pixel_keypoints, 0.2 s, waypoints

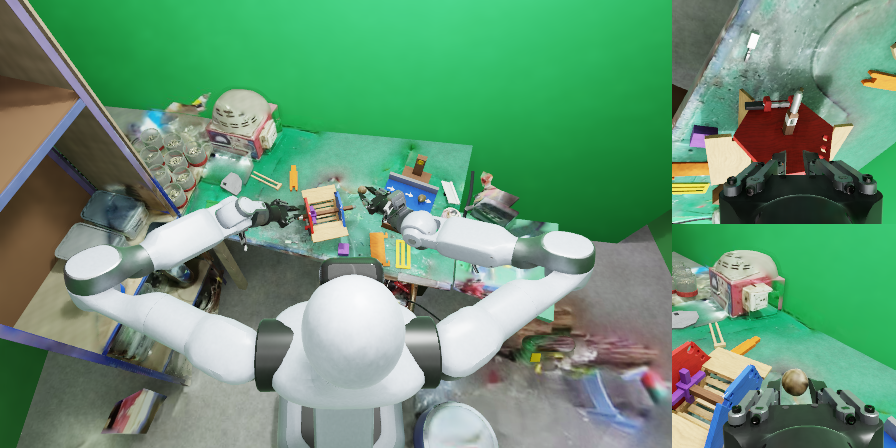R 91 -112 1256, -46 -44 77, 81 -56 16, 31. L -125 -39 1266, 51 -6 86, -43 -88 19, 19. Camera 1247, 1 -48 -88

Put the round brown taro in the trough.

R536479489513460490522451489 L441485500460473501467492499
